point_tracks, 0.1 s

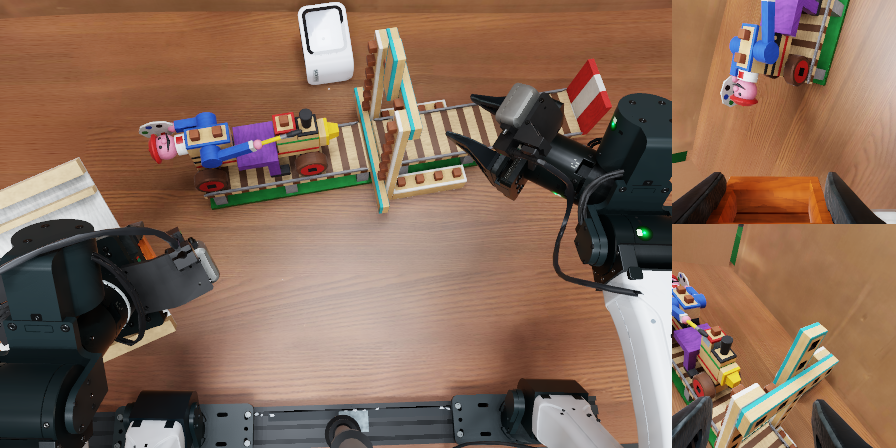R 148 -117 634, -77 -49 40, 53 -85 -2, 45. L -210 27 612, 4 -42 91, 36 85 38, 46. Camera 910, 1 -31 -95
0: (566.4, 168.2, 0.586)
1: (451.5, 144.4, 0.635)
2: (482.2, 95.6, 0.634)
10: (95.4, 309.9, 0.503)
11: (157.4, 273.3, 0.625)
12: (128.1, 222.7, 0.600)

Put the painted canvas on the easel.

0: (549.2, 170.6, 0.609)
1: (437.4, 155.1, 0.656)
2: (461.1, 104.7, 0.648)
10: (106.8, 308.0, 0.511)
11: (161.1, 259.9, 0.625)
12: (154.3, 243.4, 0.618)
